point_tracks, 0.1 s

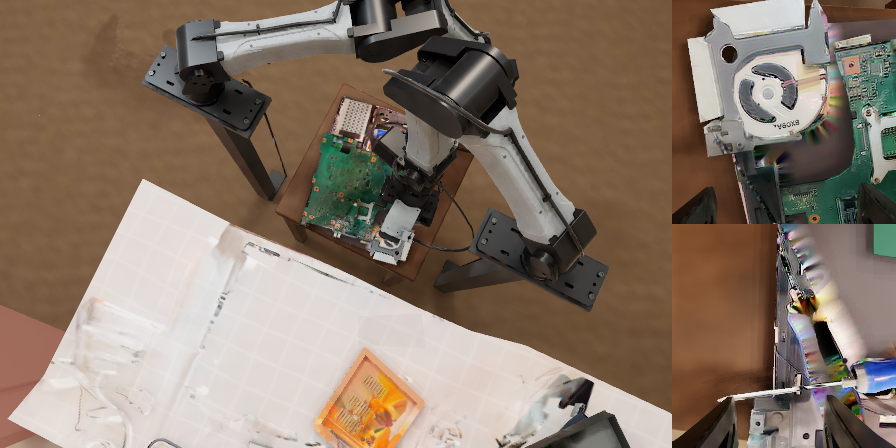R 222 -197 1093, -11 46 88, -97 -26 2, 44. L 135 -22 1038, -14 39 91, -92 -39 3, 69. Camera 791, 0 -17 -99
0: (453.1, 98.4, 0.987)
1: (450.0, 138.9, 1.093)
2: (422.0, 131.5, 1.094)
10: (416.5, 187.7, 0.929)
11: (380.6, 205.4, 1.039)
12: (419.7, 221.9, 1.037)

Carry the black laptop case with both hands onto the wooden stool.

0: (464.6, 80.9, 0.934)
1: (461.3, 125.2, 1.040)
2: (431.5, 117.1, 1.042)
10: (424.0, 186.7, 0.895)
11: (387.3, 207.4, 1.005)
12: (428.2, 223.1, 1.001)
